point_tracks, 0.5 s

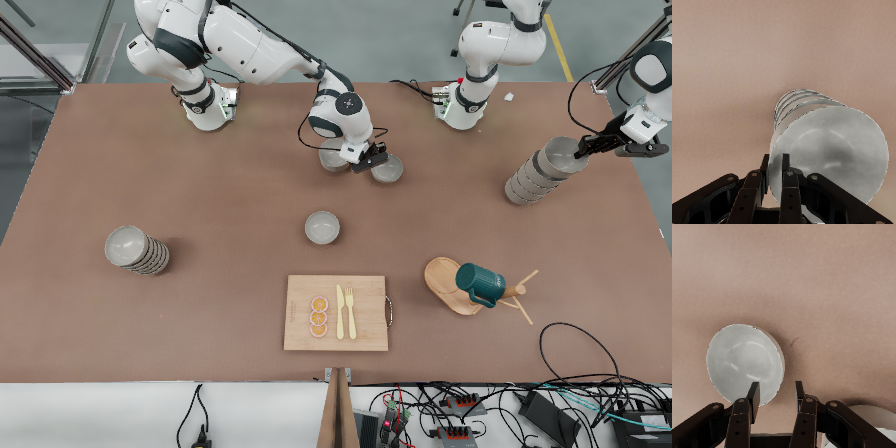R 126 -222 1115, 27 26 93, -92 36 17, 41. L 765 -217 943, -10 31 95, -99 0 -11, 16. Camera 1047, 0 -35 -94
0: (364.3, 147.6, 1.003)
1: (378.0, 160.3, 1.110)
2: (362.5, 166.8, 1.120)
10: (619.6, 131.2, 0.830)
11: (576.3, 154.1, 0.941)
12: (586.7, 154.3, 0.945)

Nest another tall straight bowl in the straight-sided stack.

0: (363.9, 147.2, 1.001)
1: (377.6, 160.0, 1.108)
2: (361.9, 166.5, 1.118)
10: (617.9, 132.0, 0.831)
11: (576.2, 155.0, 0.942)
12: (581.9, 155.3, 0.945)
